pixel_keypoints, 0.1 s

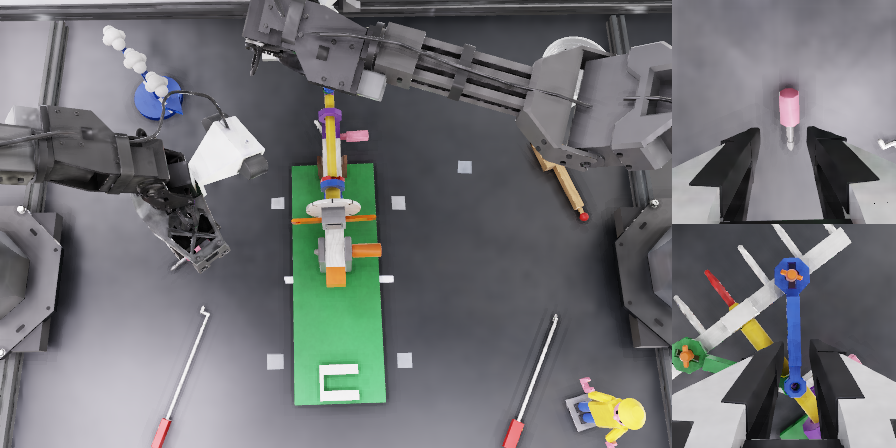R 1 -200 725, 31 -11 94, 82 53 -20, 14. L -195 14 769, -4 33 94, 65 73 -23, 26. Camera 800, -1 -29 -96

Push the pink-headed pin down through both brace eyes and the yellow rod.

R465229500488244501515266499 L331469499363542499340498500
